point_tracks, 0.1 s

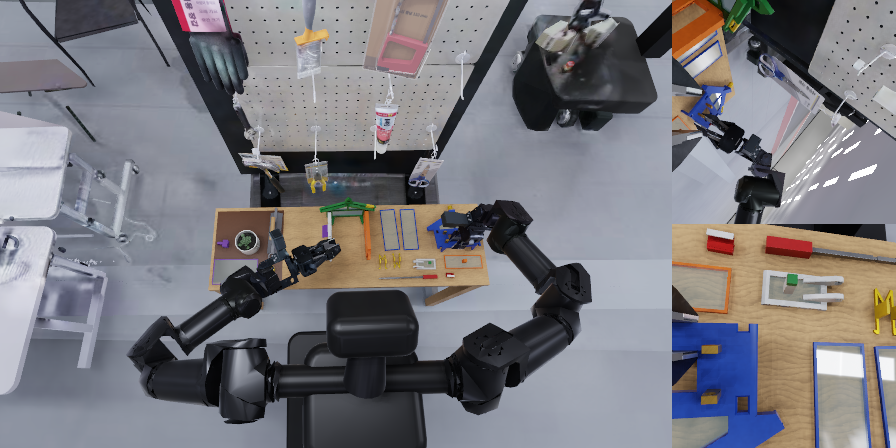R 424 67 1281, -24 49 84, -7 -87 49, 22. L -8 68 1089, 88 -41 23, 42 44 -80, 27. Camera 1354, 0 -32 -95
0: (474.6, 226.6, 1.180)
1: (457.0, 248.3, 1.271)
2: (454.3, 237.7, 1.291)
10: (297.3, 263.9, 1.061)
11: (336.6, 250.4, 1.070)
12: (330.2, 242.8, 1.107)

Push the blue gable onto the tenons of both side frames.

0: (475.3, 225.9, 1.172)
1: (456.8, 244.8, 1.268)
2: (455.5, 239.8, 1.278)
10: (297.2, 263.9, 1.061)
11: (336.6, 250.5, 1.070)
12: (330.1, 242.7, 1.108)
